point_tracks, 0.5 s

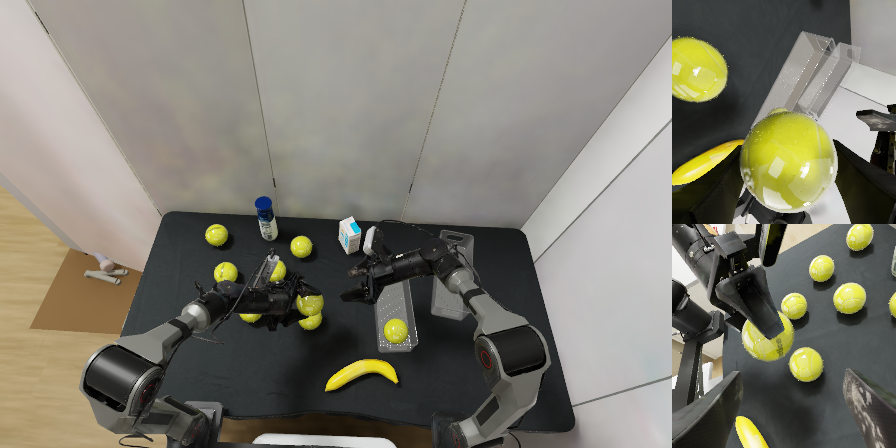R 30 143 920, -84 33 42, 19 -54 82, 74. L -64 191 938, 75 16 64, 45 -84 -31, 64. Camera 1060, 2 -55 -83
0: (394.3, 269.9, 0.869)
1: (345.2, 298.0, 0.882)
2: (351.8, 271.5, 0.958)
10: (266.5, 300.6, 0.862)
11: (316.9, 289.0, 0.925)
12: (302.3, 315.6, 0.951)

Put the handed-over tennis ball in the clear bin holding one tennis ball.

0: (390.9, 271.7, 0.875)
1: (339.0, 294.6, 0.877)
2: (346.2, 270.1, 0.957)
10: (268.7, 291.4, 0.862)
11: (318.8, 279.7, 0.919)
12: (308.7, 301.8, 0.946)
